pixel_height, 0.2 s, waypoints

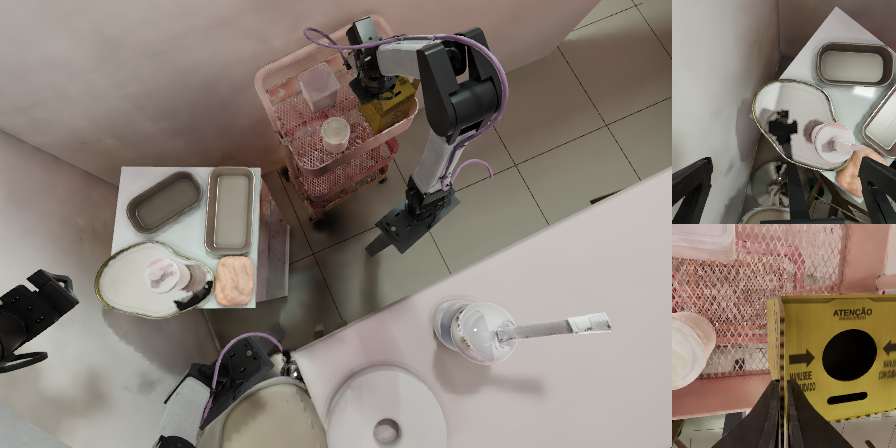R 122 826 520, 8 95 31, 82 -24 52, 4. L -442 547 -22, -27 89 36, 78 -1 62, 90. Camera 969, 3 98 18, 100 -3 0

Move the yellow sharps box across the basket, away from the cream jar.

R371089150504501500496 L037302422
